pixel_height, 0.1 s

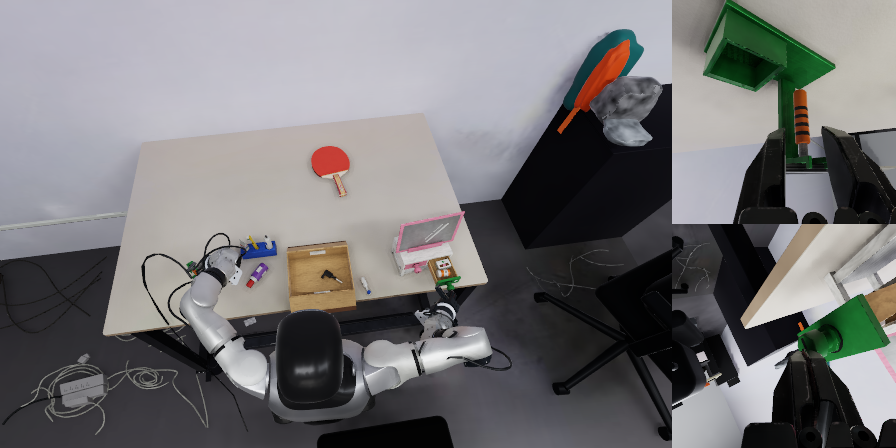R 325 978 382, 46 50 73, -60 -43 67, 0. L -413 977 456, -63 76 16, -26 -1 -97, 23. Camera 1051, -1 84 54, 100 1 0

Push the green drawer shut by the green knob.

R450290073501499500500 L203271074500500500501
